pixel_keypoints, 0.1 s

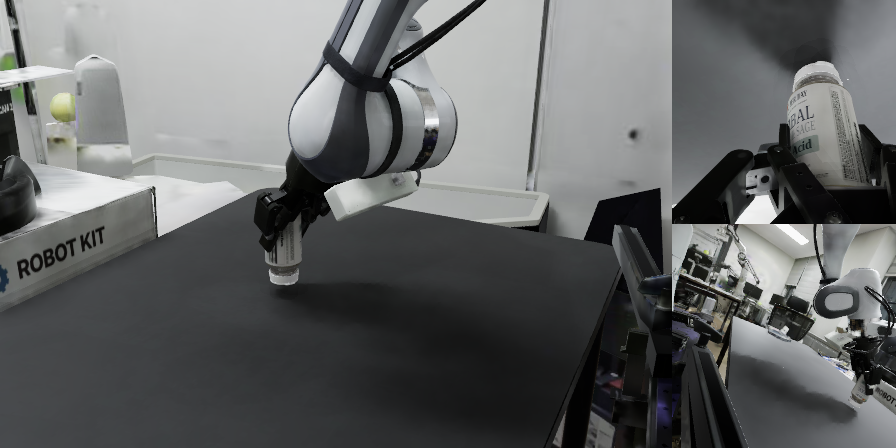R -72 18 955, -37 69 62, -68 26 -68, 50. Camera 435, 0 -94 -35

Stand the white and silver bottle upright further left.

R462419412434521401419532427
